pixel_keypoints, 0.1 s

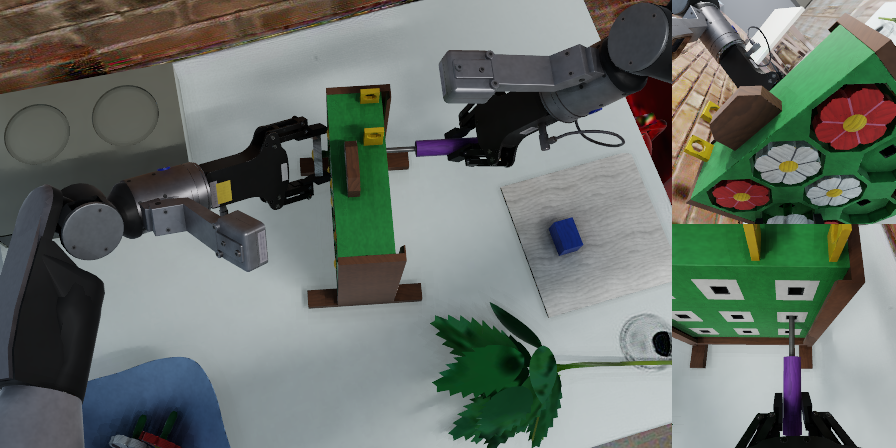R 136 -88 929, -56 27 78, -7 -96 28, 17. L -23 -76 927, 84 -29 46, 5 88 47, 48. Camera 980, 0 -29 -96

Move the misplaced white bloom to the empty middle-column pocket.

R703321502624395505622370500 L364442500464433496461366503
